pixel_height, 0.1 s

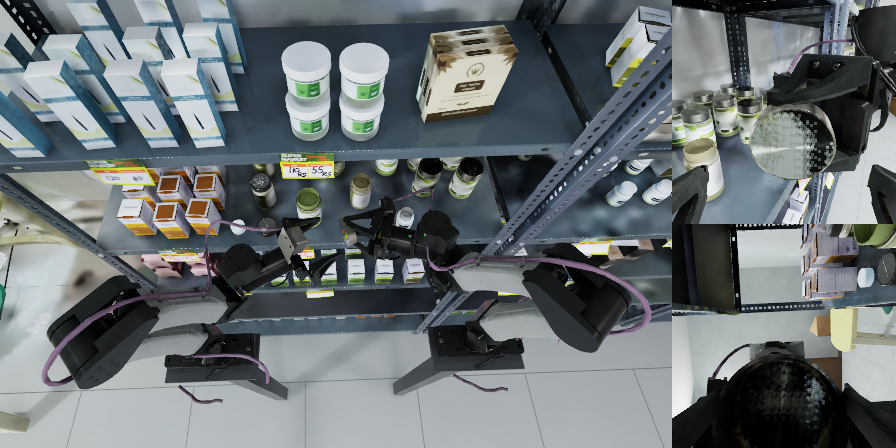R 29 707 373, -96 5 29, 4 100 -4, 62. L -25 702 346, 88 -4 48, 48 0 -88, 90. Camera 905, 0 88 48, 100 0 0

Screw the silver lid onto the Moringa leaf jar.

R350227209503499503488 L325239207501501498500
